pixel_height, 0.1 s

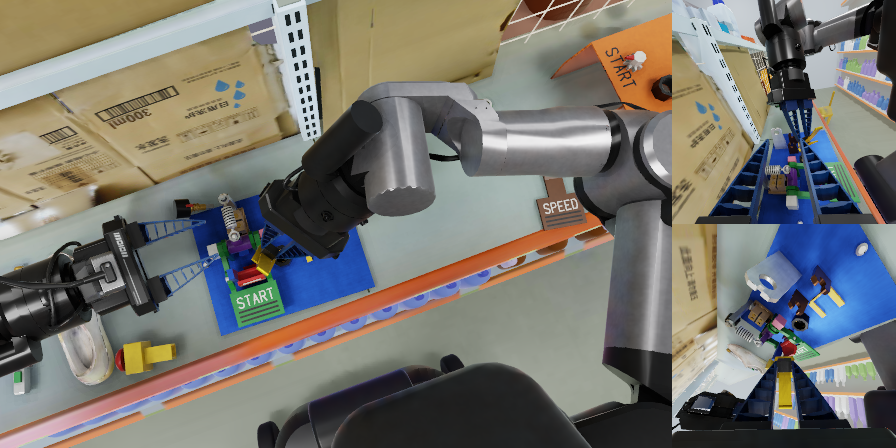R -86 728 104, -51 83 -23, 77 33 -54, 20. L -169 669 104, 91 12 39, 37 16 -91, 41. Camera 846, 0 98 19, 100 0 0

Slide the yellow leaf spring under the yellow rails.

R285248106516481489480 L202242177500500500501
